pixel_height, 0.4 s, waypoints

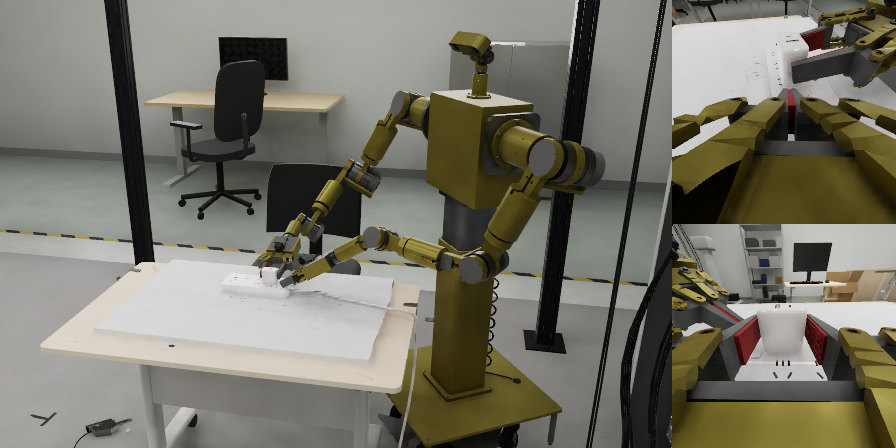R -205 827 1810, -20 16 -97, -98 1 21, 47. L -156 842 1779, -75 56 34, 41 0 91, 0. Camera 890, 0 34 94, 100 0 0

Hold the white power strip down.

R271275057501501499482 L285283048500500499500
